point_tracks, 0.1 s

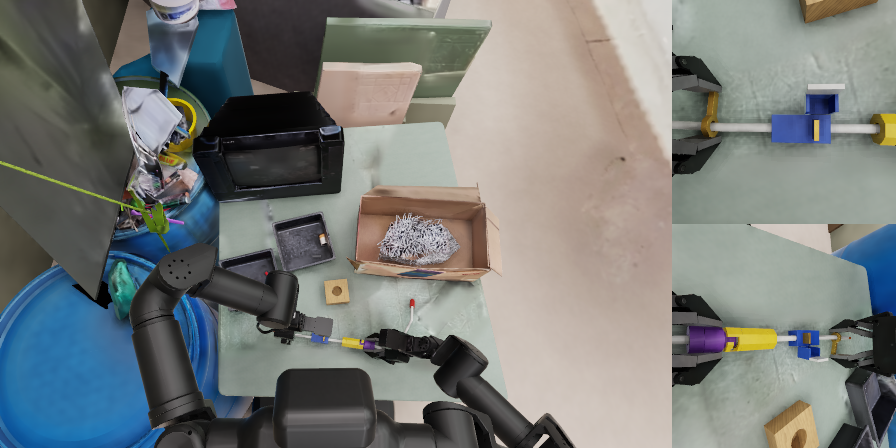R 101 353 1257, -71 17 69, 16 -91 38, 26. L -137 312 1277, -2 38 92, -14 91 -38, 44. Camera 1314, 2 -38 -92
0: (404.6, 347.0, 1.174)
1: (369.9, 353.9, 1.248)
2: (371.9, 337.8, 1.266)
10: (285.9, 323.0, 1.166)
11: (287.4, 340.9, 1.265)
12: (291.4, 319.0, 1.289)

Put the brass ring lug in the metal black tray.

0: (404.6, 346.9, 1.174)
1: (370.4, 349.3, 1.253)
2: (371.3, 342.3, 1.261)
10: (273.3, 321.0, 1.167)
11: (277.2, 331.5, 1.274)
12: (278.5, 324.7, 1.282)
